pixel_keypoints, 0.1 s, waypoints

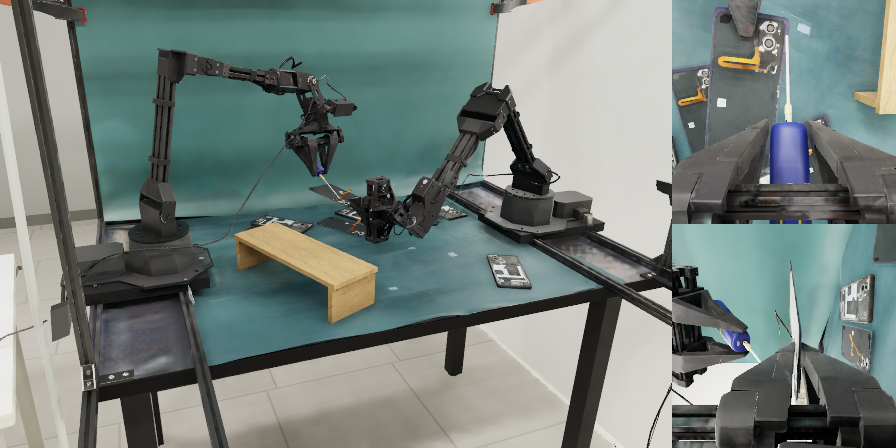R 51 -55 1332, -56 -30 77, 1 93 36, 2. L -40 -131 1340, 16 98 8, -72 17 -67, 27. Camera 553, 1 -93 -36

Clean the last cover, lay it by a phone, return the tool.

R552487500521462501521470499 L480350492484424501490424487
